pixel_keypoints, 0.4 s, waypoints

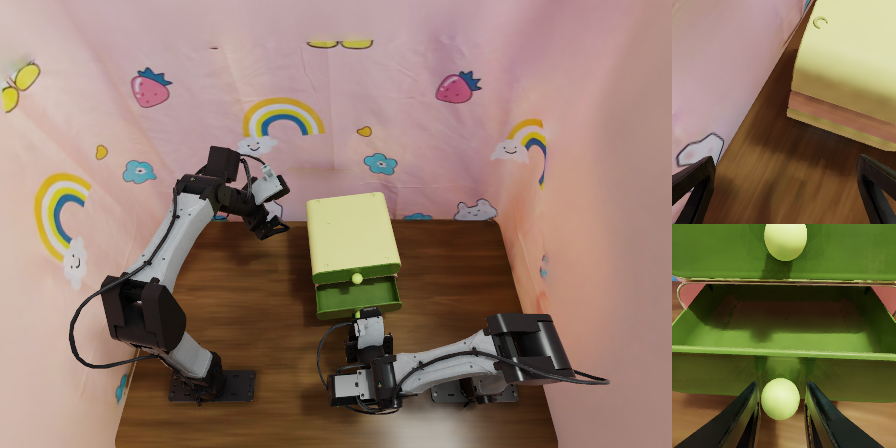R 59 218 854, -15 -58 80, 99 -16 7, 31. L -146 -28 902, 58 16 80, 46 74 -48, 98. Camera 967, -2 -52 -85

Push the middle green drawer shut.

R537708502511643502539635503 L402468500451512498431455502
